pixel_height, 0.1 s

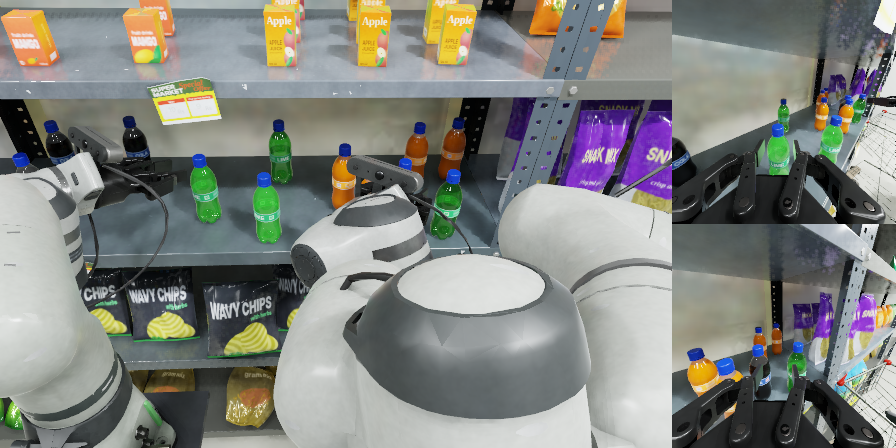R 152 525 729, 53 21 82, 84 0 -54, 50. L -310 526 785, 65 24 72, 74 0 -67, 50. Camera 690, 1 64 77, 100 -2 0

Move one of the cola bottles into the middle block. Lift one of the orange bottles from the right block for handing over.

R401189166500501500500 L163164163501493499501
